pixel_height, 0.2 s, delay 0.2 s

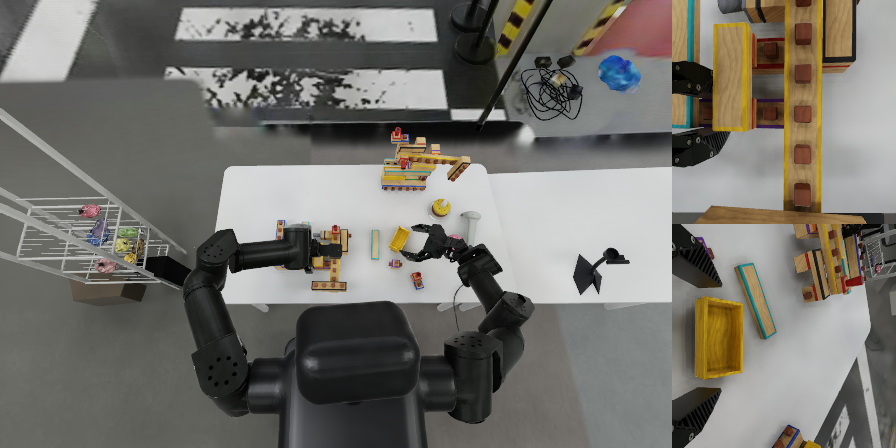R 261 1291 444, -71 59 39, 48 1 87, 106. L -109 1299 339, 5 100 -2, -3 -1 -100, 31. Camera 1337, -1 93 37, 100 1 0

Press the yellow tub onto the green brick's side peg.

R403239047500500500501 L316262081501499467469
